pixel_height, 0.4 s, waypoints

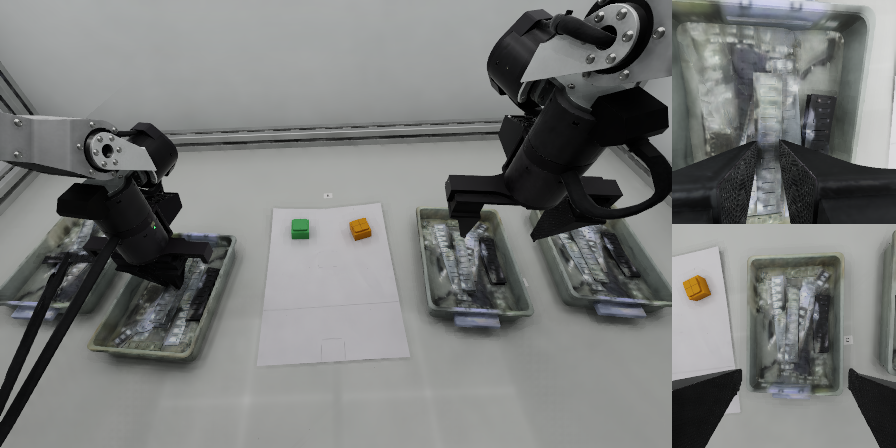R 197 309 273, 1 99 17, 100 0 -8, 87. L -259 417 276, 0 100 1, 100 0 -9, 19. Camera 456, -2 73 68, 100 3 0

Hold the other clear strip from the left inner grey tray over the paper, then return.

R499231147500500500501 L173283038500501500510
